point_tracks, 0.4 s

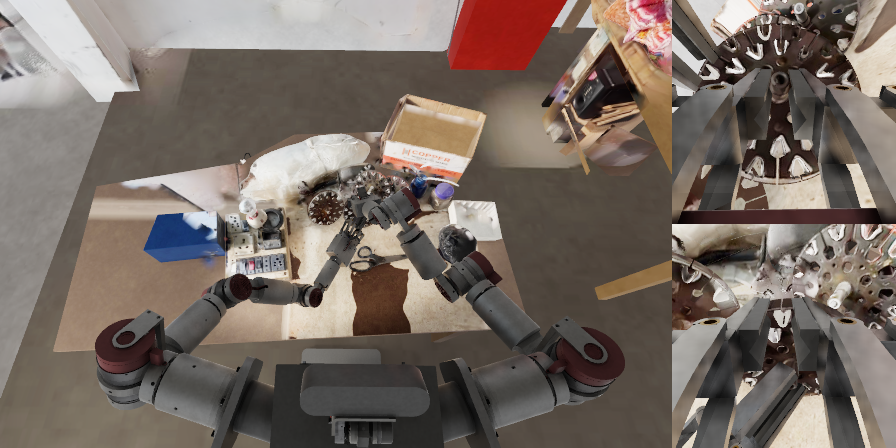R 76 -93 1207, -11 -23 97, 97 -23 5, 16. L 92 -27 1239, 46 -73 51, 56 68 47, 12. Camera 1191, 1 -42 -91
0: (364.1, 203.5, 1.090)
1: (352.7, 198.8, 1.206)
2: (362.6, 196.5, 1.207)
10: (346.8, 241.7, 1.177)
11: (363.9, 219.7, 1.246)
12: (359.2, 213.5, 1.231)

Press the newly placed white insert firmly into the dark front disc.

0: (364.6, 205.1, 1.089)
1: (354.9, 199.8, 1.204)
2: (361.2, 198.3, 1.206)
10: (346.8, 241.6, 1.177)
11: (363.5, 219.2, 1.245)
12: (359.6, 214.0, 1.232)
